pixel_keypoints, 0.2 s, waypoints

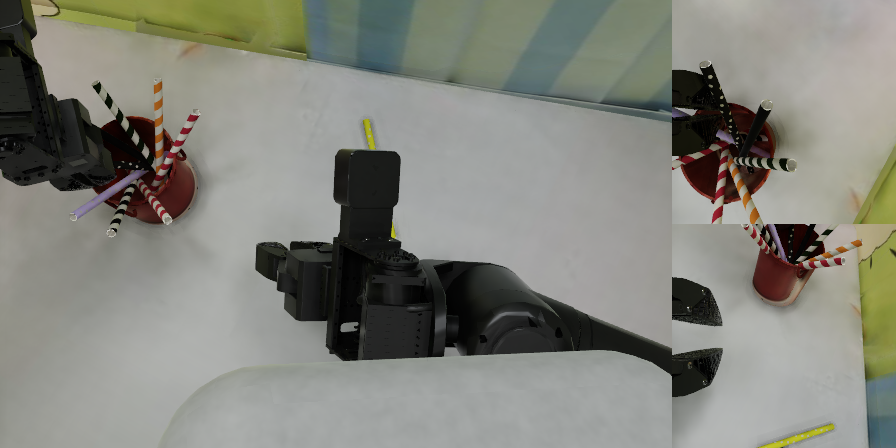R -57 27 785, -38 -19 90, 92 -1 39, 22. L -265 -49 804, 0 18 98, 96 -27 5, 2. Camera 887, 0 -18 -98

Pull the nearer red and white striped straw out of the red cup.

R480567491417531490458532494 L221388500270430500254437500
